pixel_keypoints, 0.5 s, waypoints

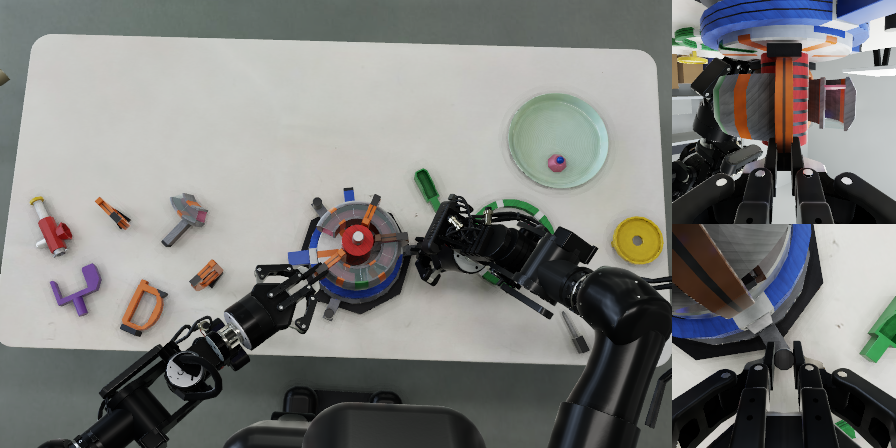R 151 40 1333, -41 -1 91, 44 -88 19, 18. L -29 79 1207, 76 -53 38, -62 -77 17, 12. Camera 1358, 0 -21 -98

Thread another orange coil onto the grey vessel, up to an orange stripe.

R622553497581560498588535497 L424636500478566499486580501
